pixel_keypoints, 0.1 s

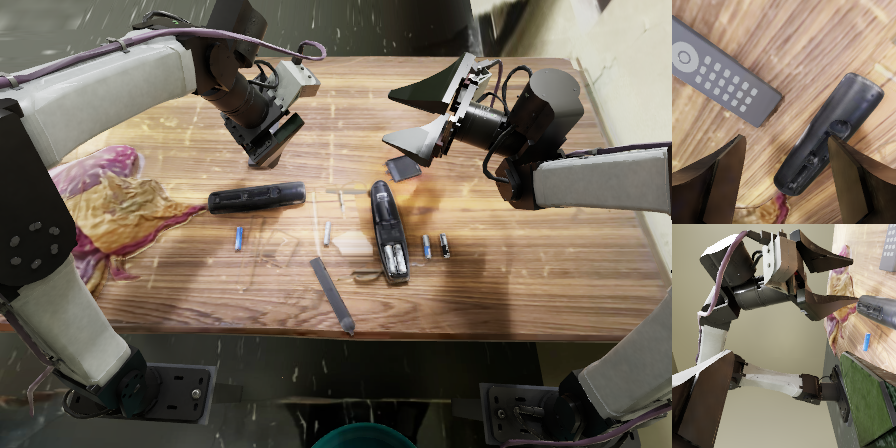R 88 -158 523, -89 -40 21, 2 43 90, 86. L -129 -138 637, 29 14 95, 58 76 -29, 68. Camera 594, -2 -44 -90

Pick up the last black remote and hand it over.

R638383500565297496555376503 L385353456437436449428372458
